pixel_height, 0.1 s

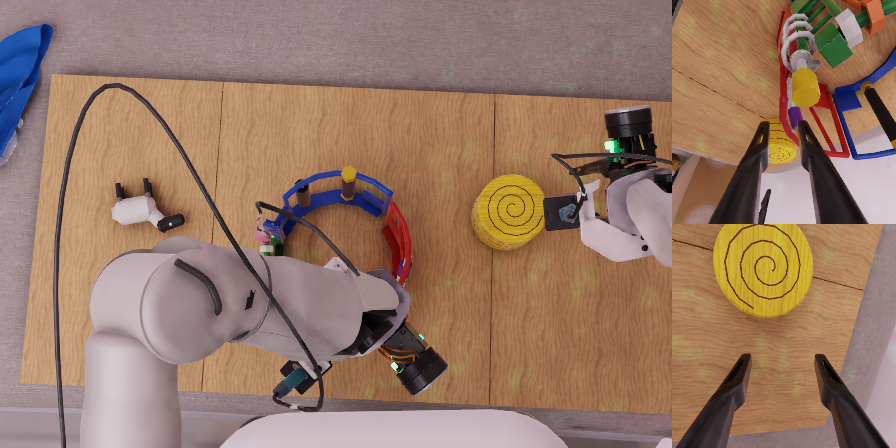R 244 940 199, -36 91 22, -13 -29 95, 41. L 41 910 83, 19 97 17, -66 -1 75, 20. Camera 1058, 0 98 18, 100 0 0

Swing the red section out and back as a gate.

R577194117500500500501 L379304141500500500500
